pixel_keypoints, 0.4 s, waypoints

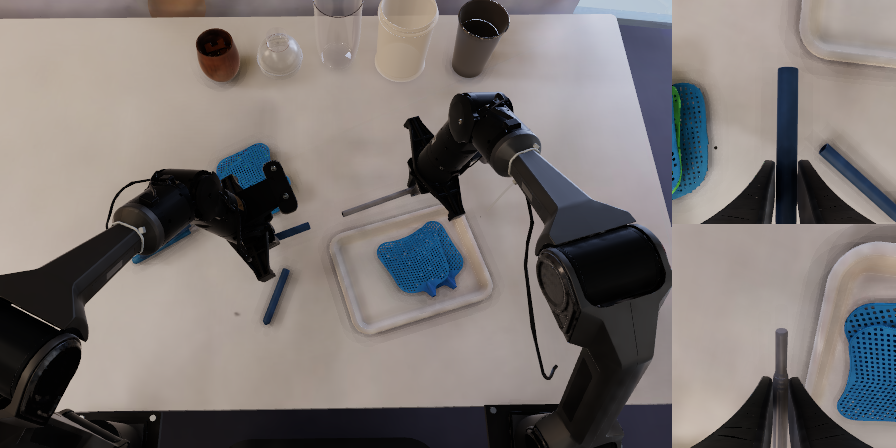R 131 -60 870, -21 33 92, 38 90 -23, 8. L -103 21 831, 31 25 92, 38 85 -36, 13. Camera 858, 0 -38 -93

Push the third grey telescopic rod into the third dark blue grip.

R611387493579428493584445496 L394490497435529500431512494
